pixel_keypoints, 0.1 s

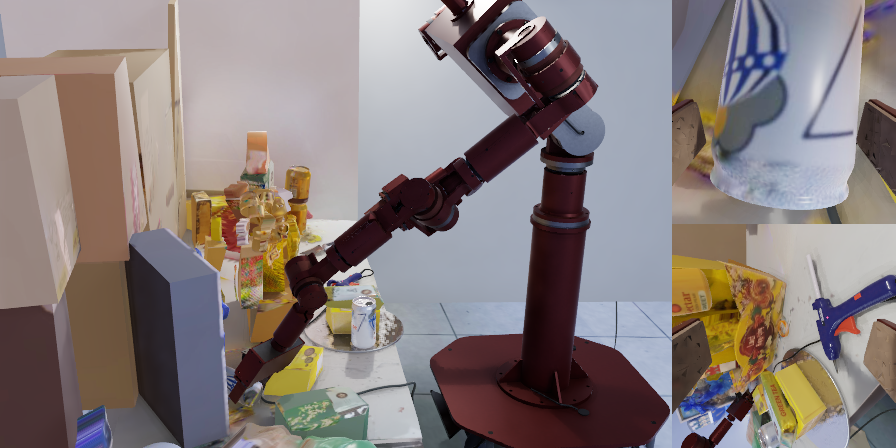R 113 -1 2224, -80 58 -11, 47 74 48, 74. L -186 349 1665, -50 73 47, 54 -17 83, 74. Camera 934, 0 -94 -34

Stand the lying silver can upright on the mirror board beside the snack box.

R573463499531480498548520500 L436691502425734503397757504
